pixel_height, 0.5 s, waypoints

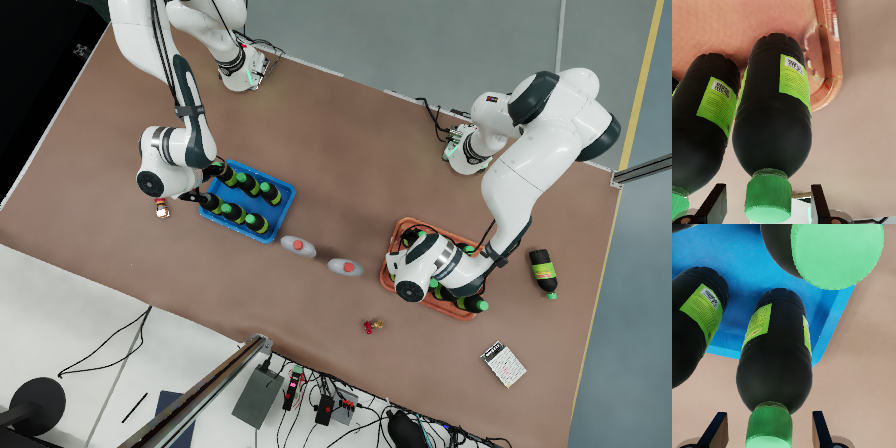R -418 1009 380, 8 89 45, -99 2 13, 60. L 311 1007 132, 35 79 50, -82 -1 58, 60. Camera 1193, 1 99 17, 100 -1 0

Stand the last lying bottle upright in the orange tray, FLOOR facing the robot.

R215165202501500501499 L427238223499496501501
